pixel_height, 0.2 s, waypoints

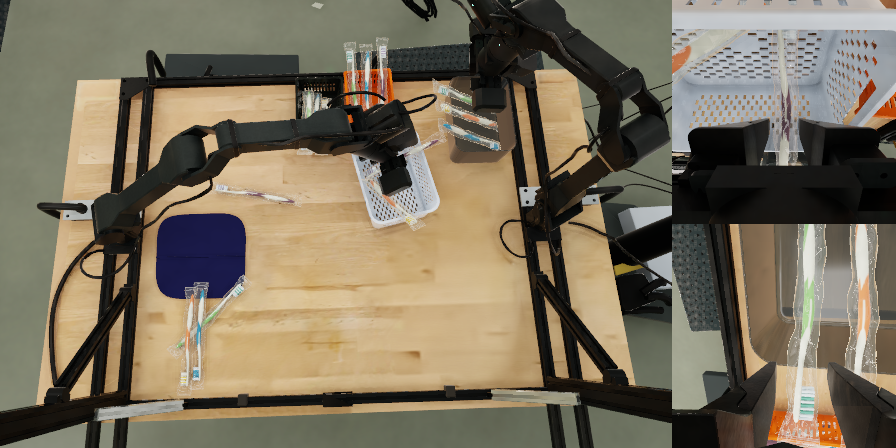R 288 881 555, -9 98 15, 1 15 -99, 27. L 140 946 410, 59 79 16, -26 0 97, 27. Camera 1027, 0 96 26, 100 0 0

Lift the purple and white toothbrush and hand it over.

R473080145500500501499 L396156090500500500499
